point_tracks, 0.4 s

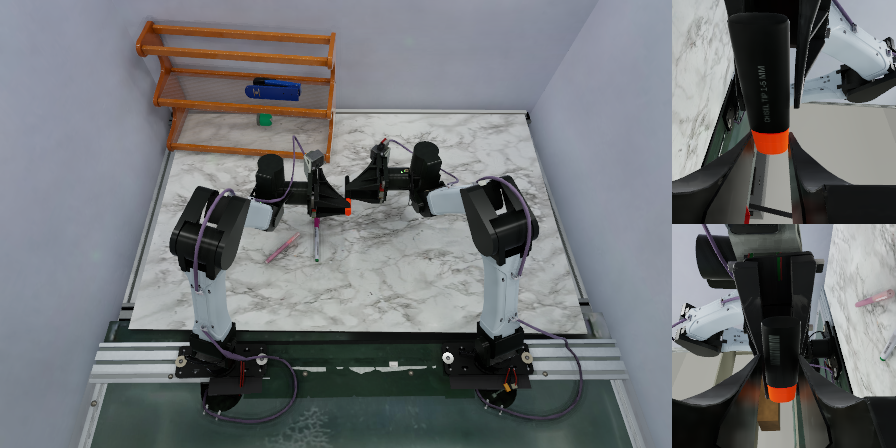R 34 -80 949, -100 0 3, 3 51 86, 26. L 22 -40 925, 100 2 5, 5 -52 -85, 24. Camera 941, 1 -49 -87
0: (400.1, 190.6, 0.945)
1: (350.1, 185.3, 0.929)
2: (350.1, 196.3, 0.969)
10: (294.1, 205.6, 0.919)
11: (346.1, 201.5, 0.906)
12: (344.7, 212.0, 0.944)

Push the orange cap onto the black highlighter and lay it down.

0: (398.2, 198.7, 0.949)
1: (349.0, 199.4, 0.932)
2: (348.5, 204.1, 0.949)
10: (291.8, 199.9, 0.930)
11: (342.1, 191.7, 0.925)
12: (342.3, 196.4, 0.942)
